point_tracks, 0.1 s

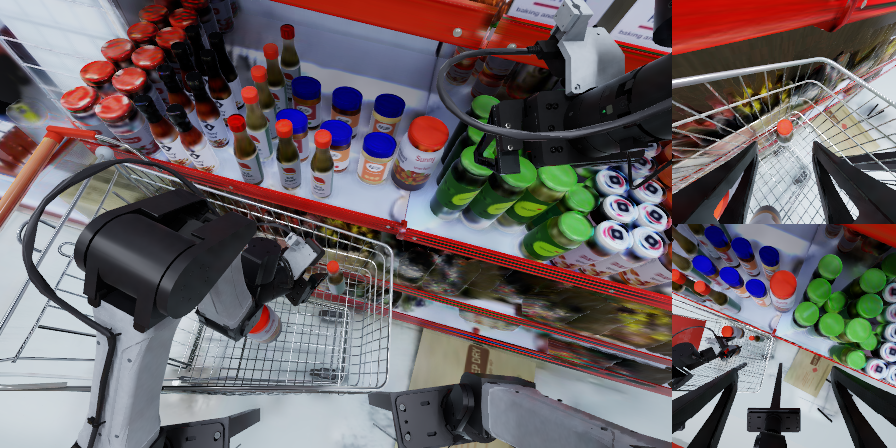R 216 -86 366, -13 2 99, 99 -10 13, 98. L -49 96 698, 59 -15 79, 68 63 -39, 57. Camera 583, 6 -46 -88
0: (630.6, 111.9, 0.247)
1: (474.6, 153.9, 0.359)
2: (567.4, 147.1, 0.374)
10: (273.0, 283.7, 0.603)
11: (325.2, 279.5, 0.683)
12: (302.6, 255.7, 0.713)

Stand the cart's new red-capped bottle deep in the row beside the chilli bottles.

0: (630.7, 111.8, 0.247)
1: (474.6, 153.8, 0.359)
2: (567.4, 147.0, 0.374)
10: (278.9, 283.6, 0.622)
11: (331.2, 276.4, 0.696)
12: (308.8, 252.6, 0.726)
